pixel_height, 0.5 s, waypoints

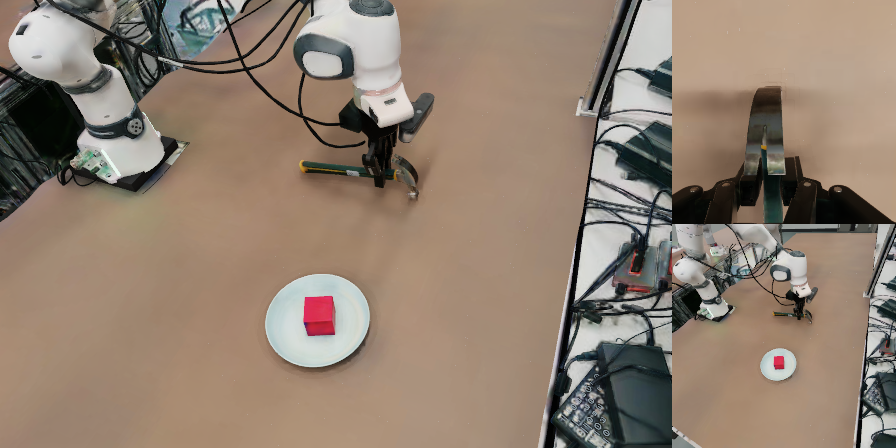R 25 709 748, 2 100 -2, -41 -1 -91, 15. Camera 759, -8 75 66, 99 10 0

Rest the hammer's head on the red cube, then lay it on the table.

R388174050499501498485
